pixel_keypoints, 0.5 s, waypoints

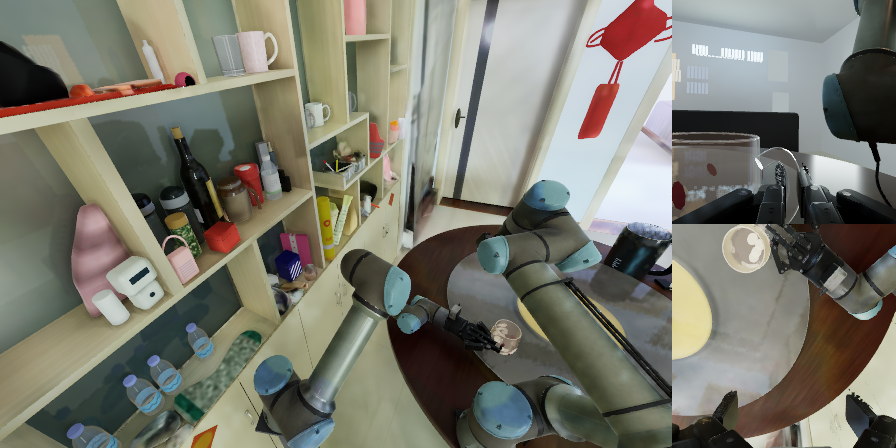R 516 90 849, 14 50 86, -98 -3 18, 88. L 551 424 909, 67 27 -69, -73 42 -54, 12. Camera 996, -9 -83 -55

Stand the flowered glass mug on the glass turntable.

L624657505656693501661678510
